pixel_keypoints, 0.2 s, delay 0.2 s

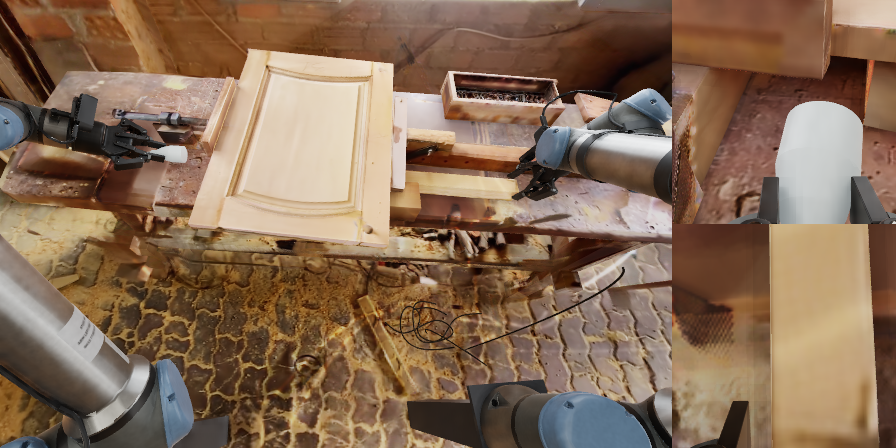R 467 -98 888, -42 40 82, 6 -88 46, 62. L -427 -175 824, 82 12 55, 15 90 -42, 32. Camera 761, 4 -46 -89

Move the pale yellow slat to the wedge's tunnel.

R708406501669461503664426499 L262366474321399506321388489
